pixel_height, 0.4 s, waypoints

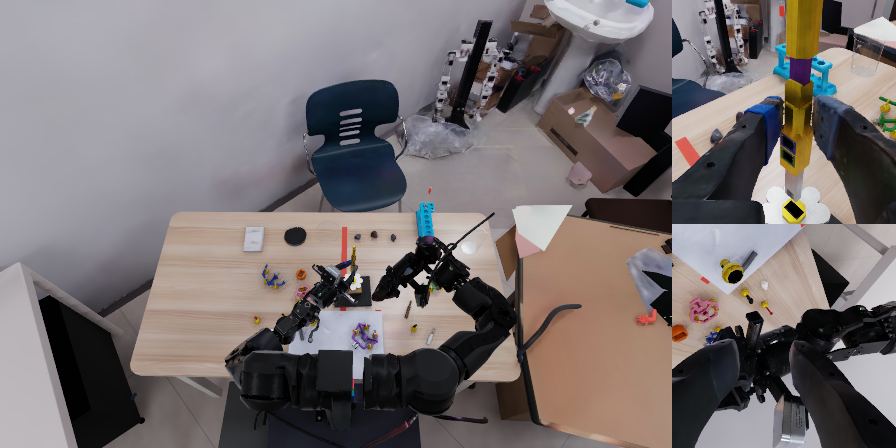R 90 985 387, -61 73 -30, -33 -58 -74, 24. L 33 1038 504, 67 2 74, 74 1 -67, 16. Camera 1249, -1 85 53, 100 2 0

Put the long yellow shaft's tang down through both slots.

R380293272499504501540 L353267196499500501484
